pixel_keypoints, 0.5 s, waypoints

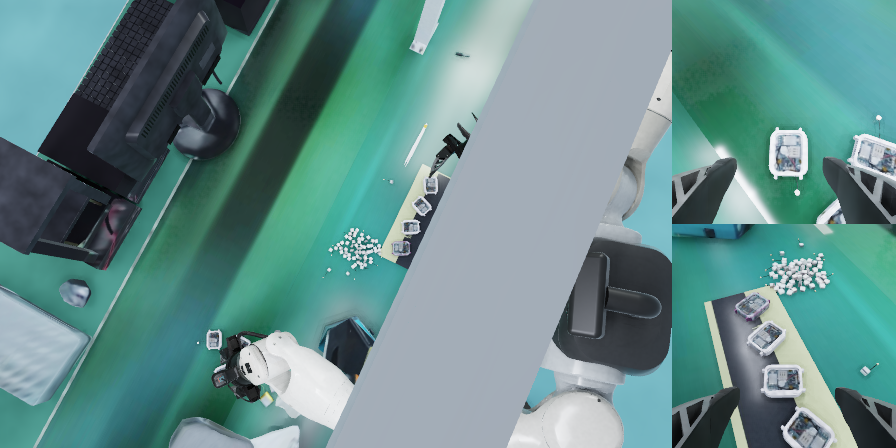R 260 -98 1265, -53 58 62, -67 -73 12, 65. L -244 347 1220, -50 34 80, -39 -91 15, 56. Camera 1336, 0 -15 -99

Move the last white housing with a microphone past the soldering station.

R642389500621459500595418500 L417709480391693481404745481
